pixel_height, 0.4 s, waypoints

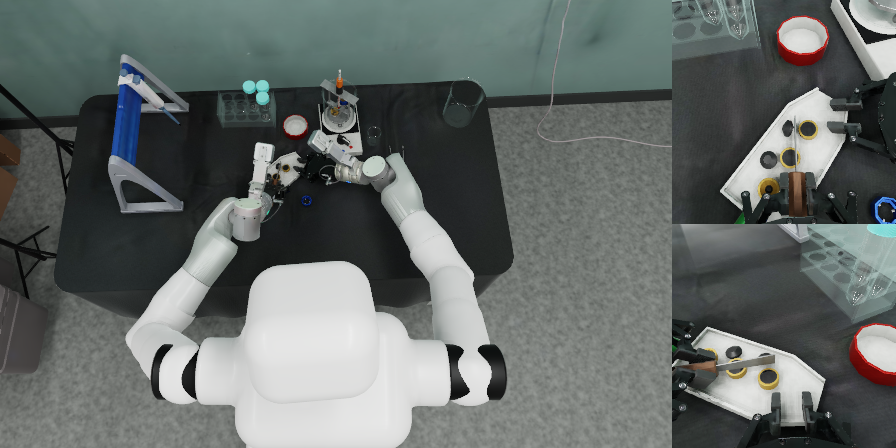R -96 1208 614, -81 46 35, 39 -1 92, 20. L -164 1193 549, 12 72 68, 98 0 -18, 16. Camera 1229, 0 94 34, 100 0 0

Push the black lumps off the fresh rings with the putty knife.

R303169005497501497501 L273184036500501500484
